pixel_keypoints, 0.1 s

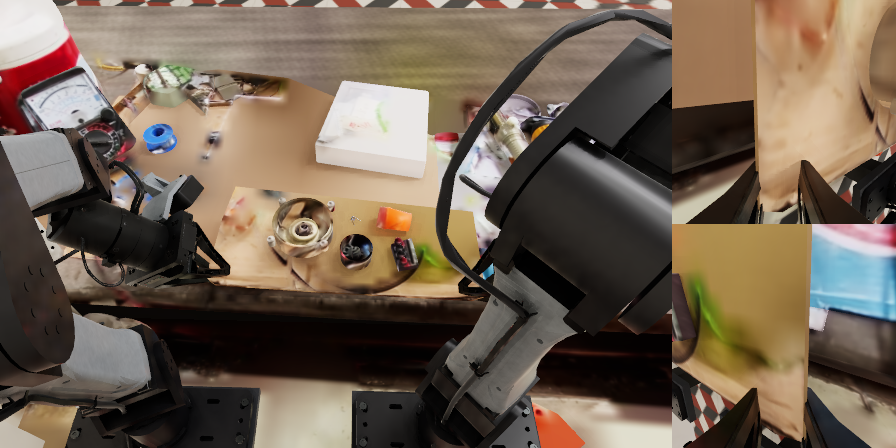R 173 79 586, -60 36 71, 79 38 48, 25. L -156 58 605, 62 36 70, 79 -32 -53, 22. Camera 580, -1 -59 -81

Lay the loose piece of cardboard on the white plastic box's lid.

R726484532624527519643545517 L312458529406505518388520516
